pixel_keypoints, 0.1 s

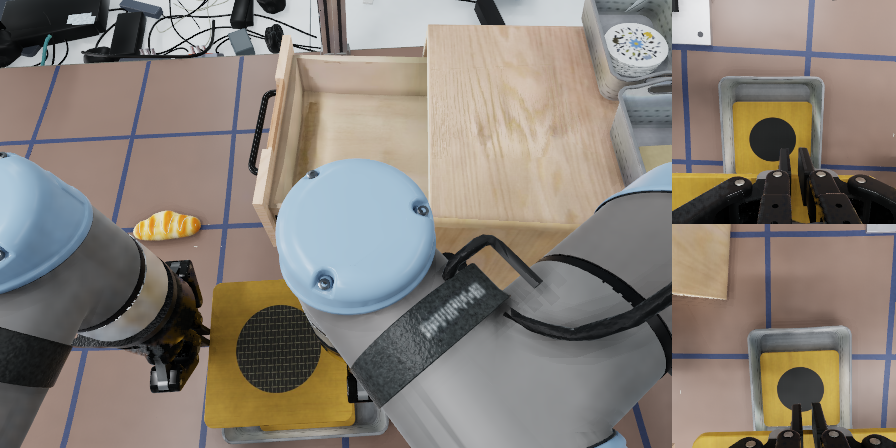R 25 134 482, 6 42 90, 5 90 -43, 10. L -158 129 492, 5 42 91, -6 -90 42, 10. Camera 807, -5 -42 -91

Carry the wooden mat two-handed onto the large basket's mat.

R520654548519663539521708536 L330642549373653540370696537
